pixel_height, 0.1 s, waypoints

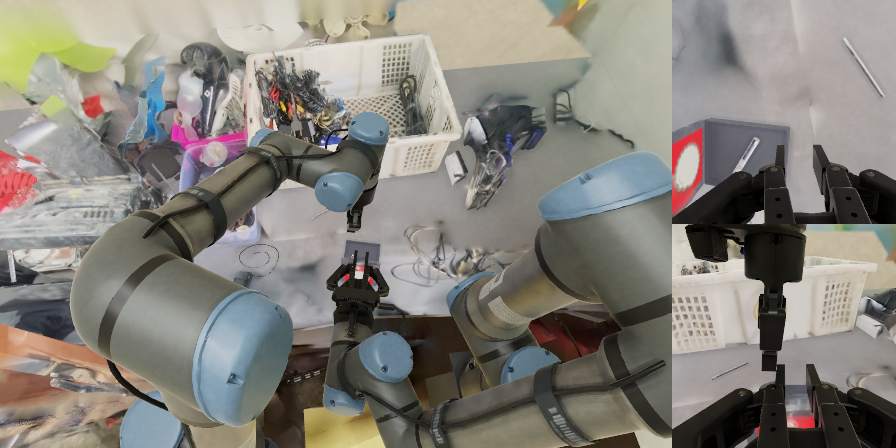R 39 819 291, 13 28 95, 99 -1 -13, 20. L 21 878 402, -10 98 -18, 5 19 98, 26. Camera 952, -2 91 42, 100 2 0

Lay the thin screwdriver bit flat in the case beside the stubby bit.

R361258133501501500481 L334208074519442497501
